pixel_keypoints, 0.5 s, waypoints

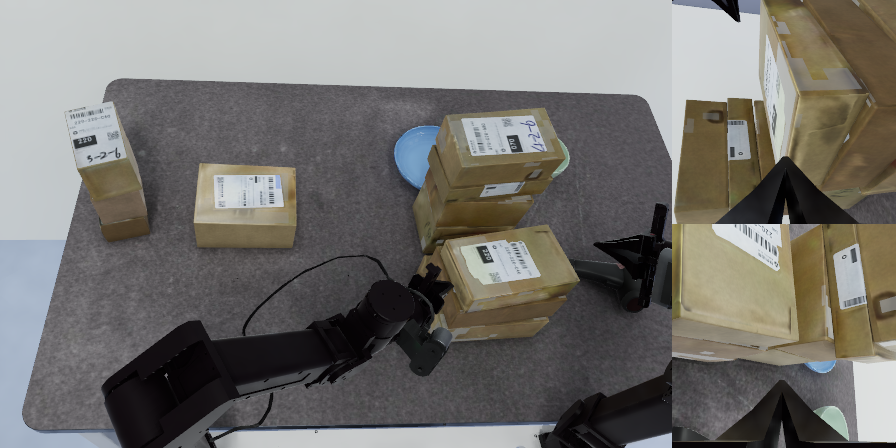R 443 35 874, -72 -20 67, 0 -96 -28, 0. L 172 98 821, 76 -30 58, -24 69 68, 0. Camera 911, 11 -54 -84

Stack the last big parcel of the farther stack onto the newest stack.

R846564501763548502765531503 L554634502602589505607577505
